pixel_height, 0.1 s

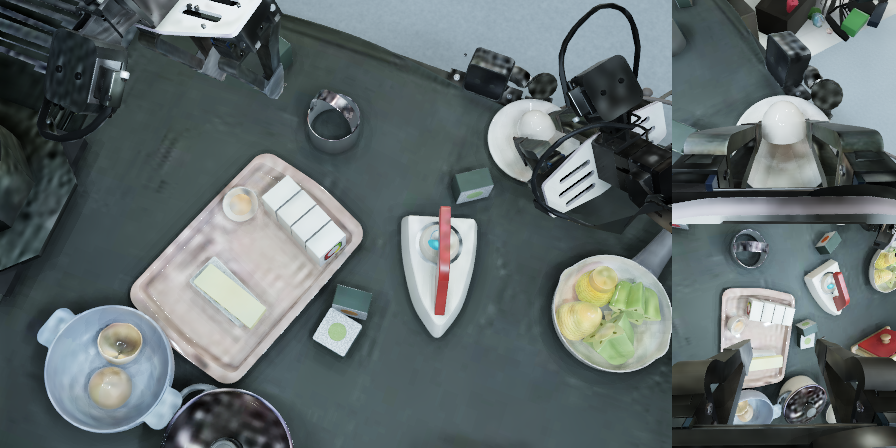R -77 538 297, 33 92 -21, 78 -39 -49, 53. L 210 741 344, -45 61 65, 82 -1 58, 34. Camera 770, -1 95 31, 100 1 0

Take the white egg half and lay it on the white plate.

R244079232500500500501 L535132026500500500491
